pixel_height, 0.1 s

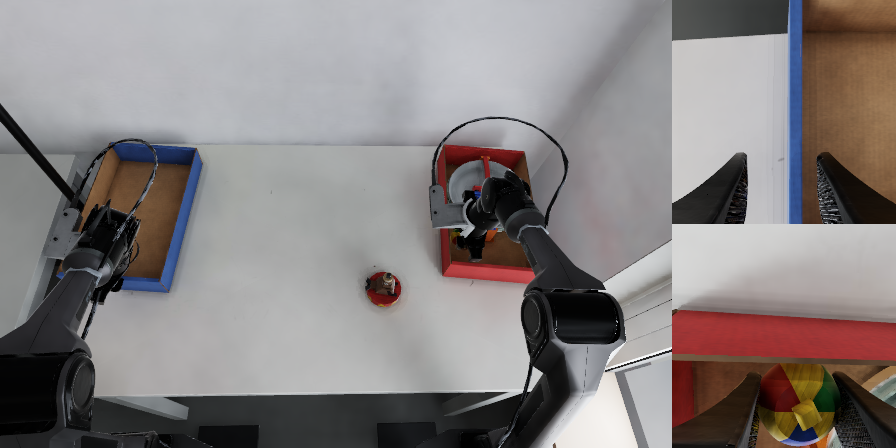R 294 798 414, 0 99 11, 2 -11 99, 40. L -391 751 300, -40 92 3, 5 -1 100, 40. Camera 850, 3 87 48, 100 -3 0

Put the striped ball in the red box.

R463239055500500500460 L111274099500500500501
